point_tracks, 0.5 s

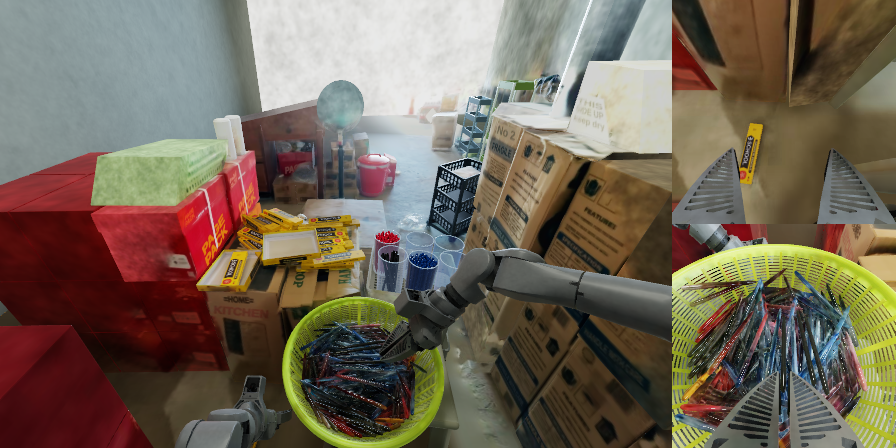R 127 337 697, -54 73 42, -1 -51 86, 10. L -194 539 770, 1 49 87, 100 -1 -1, 119. Base. Camera 670, -1 -86 -51
0: (416.8, 328.7, 0.647)
1: (386.6, 360.7, 0.684)
2: (384.6, 349.8, 0.710)
10: (256.7, 419.8, 0.665)
11: (292.2, 413.9, 0.769)
12: (243.5, 414.0, 0.770)
base: (0.000, 0.000, 0.000)

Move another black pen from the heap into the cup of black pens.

0: (414.9, 332.3, 0.652)
1: (385.1, 363.8, 0.689)
2: (383.2, 353.0, 0.715)
10: (256.7, 419.7, 0.665)
11: (292.2, 413.8, 0.769)
12: (243.5, 414.0, 0.770)
base: (0.000, 0.000, -0.001)
